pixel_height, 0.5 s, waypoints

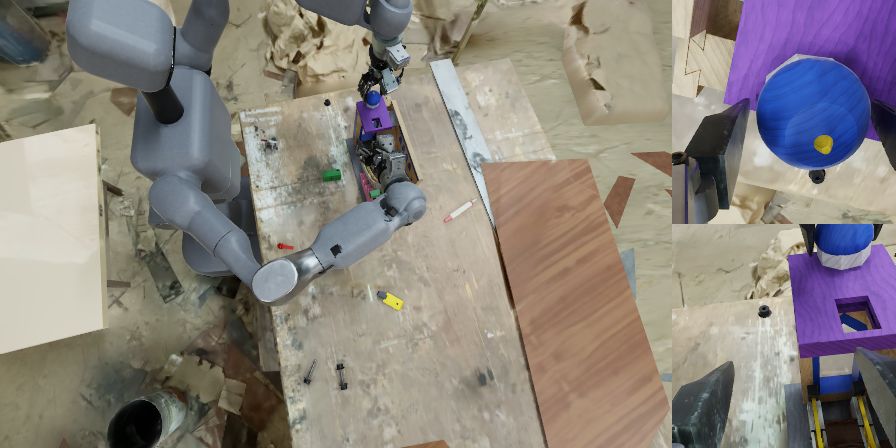R 107 811 494, -22 46 86, 97 0 24, 64. L 124 824 649, -1 100 0, -88 -1 -48, 60. Camera 1088, 1 96 26, 100 -1 0

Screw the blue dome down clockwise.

R369139277500500500501 L373098266500500499498
